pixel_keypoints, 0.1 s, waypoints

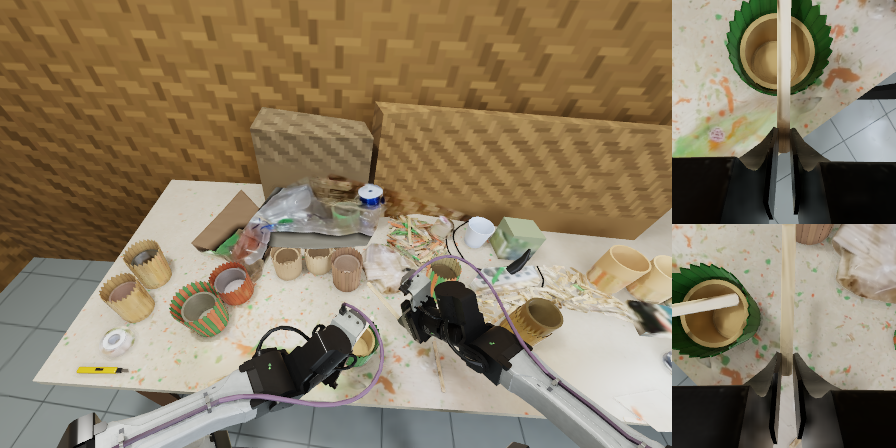R 167 236 735, -52 -5 85, 76 -47 44, 10. L 6 308 678, 46 7 88, 77 46 -44, 10. Camera 870, 2 -68 -73

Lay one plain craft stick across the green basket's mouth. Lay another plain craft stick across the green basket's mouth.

R607669499564645503570638497 L482726492513699496506690489
